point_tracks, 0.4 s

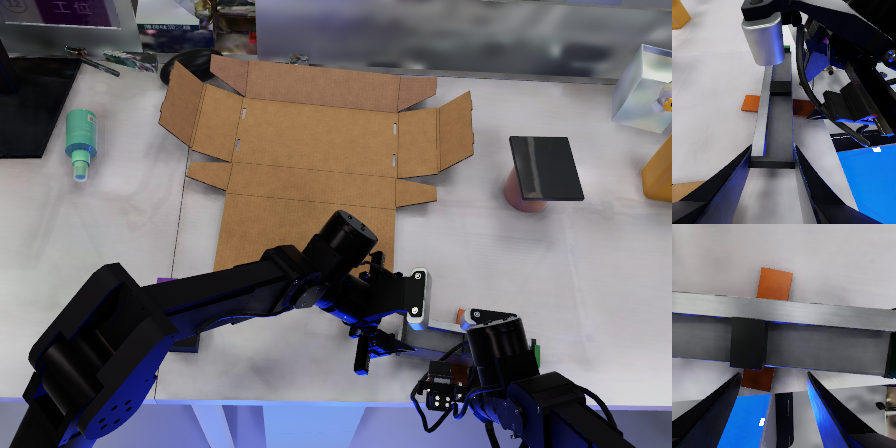R 183 222 866, -7 15 99, 99 12 5, 71. L 100 147 873, 74 45 51, -17 85 -50, 45. Camera 857, 7 -51 -86
0: (498.3, 397.8, 0.748)
1: (437.6, 383.8, 0.864)
2: (503.0, 391.3, 0.868)
10: (344.8, 297.1, 0.812)
11: (406.0, 353.9, 0.856)
12: (411.4, 309.7, 0.889)

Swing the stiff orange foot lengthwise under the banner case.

0: (524.3, 406.6, 0.745)
1: (462.7, 392.5, 0.863)
2: (528.8, 401.0, 0.864)
10: (344.8, 298.3, 0.813)
11: (407.4, 339.7, 0.869)
12: (409.1, 326.1, 0.879)
